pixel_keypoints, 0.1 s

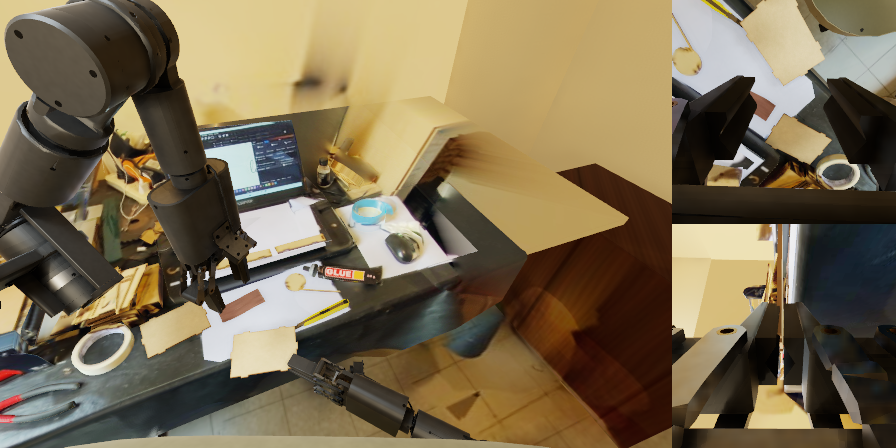R -71 262 593, -90 -29 32, -1 74 67, 3. L -163 99 488, -1 74 67, -43 60 -67, 46. Base. Camera 598, 1 -75 -66

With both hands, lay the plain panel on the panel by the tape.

R520751486460704489462709485 L374512500378624497408572503 B500500500
